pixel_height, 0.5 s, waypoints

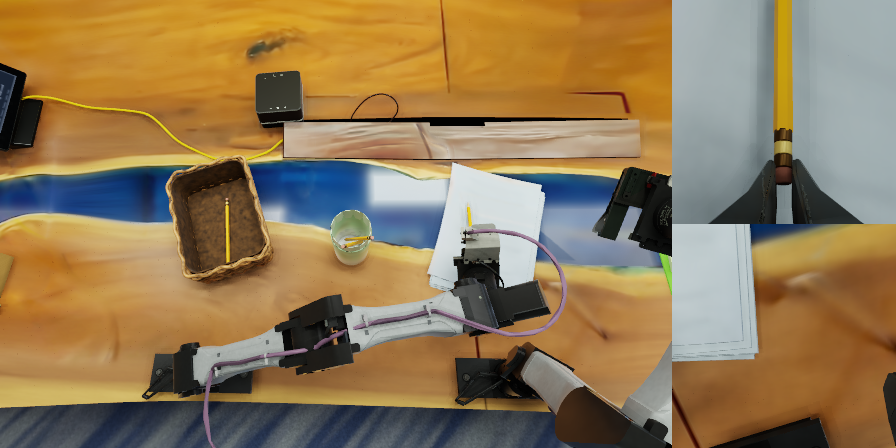R 427 570 203, 18 86 48, 94 -1 -33, 87. L 258 794 224, 17 53 83, 97 -24 -4, 6. Camera 851, -4 93 37, 100 4 0

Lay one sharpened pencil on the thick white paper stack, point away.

R630233281 L473264037515499509494
